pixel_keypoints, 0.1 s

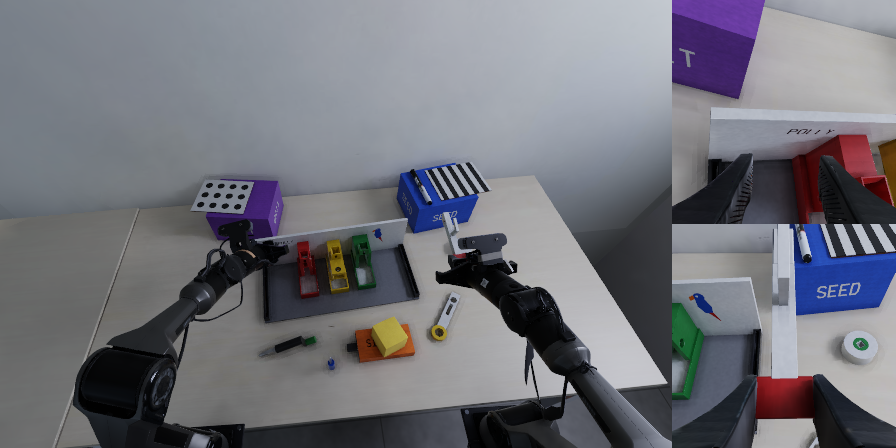R 274 78 751, -13 -25 96, 99 -11 10, 31. L -175 63 866, 22 -16 96, 94 -22 -25, 39. Camera 874, -3 -62 -79

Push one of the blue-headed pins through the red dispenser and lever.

R666609478626584487637580484 L398570532428548534404555527
